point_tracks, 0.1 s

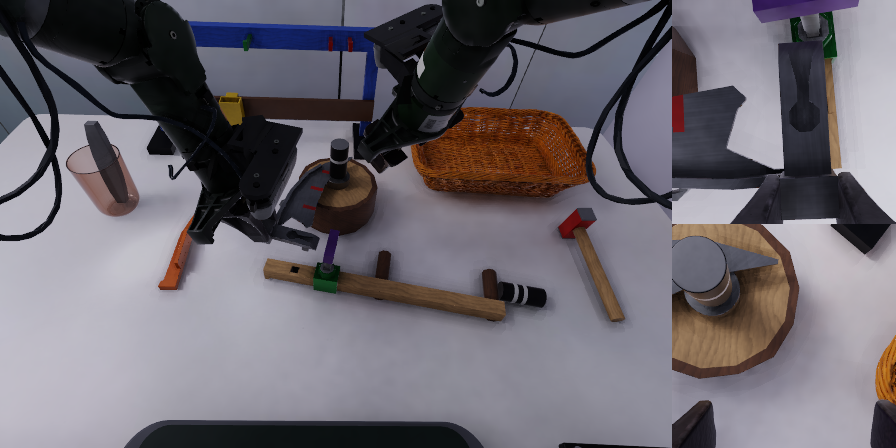R 82 -99 473, -15 31 94, 78 -55 31, 66. L -91 0 453, 30 67 68, -24 74 -63, 24. Camera 439, 3 -65 -76
0: (437.6, 85.7, 0.360)
1: (374.7, 164.3, 0.459)
2: (423.2, 132.0, 0.486)
10: (211.0, 145.5, 0.372)
11: (256.1, 237.8, 0.439)
12: (269.0, 211.7, 0.467)

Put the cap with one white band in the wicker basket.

0: (416.8, 67.0, 0.359)
1: (354.5, 153.1, 0.453)
2: (403.9, 122.9, 0.485)
10: (210.7, 145.5, 0.372)
11: (259.6, 230.4, 0.447)
12: (265.5, 218.4, 0.459)
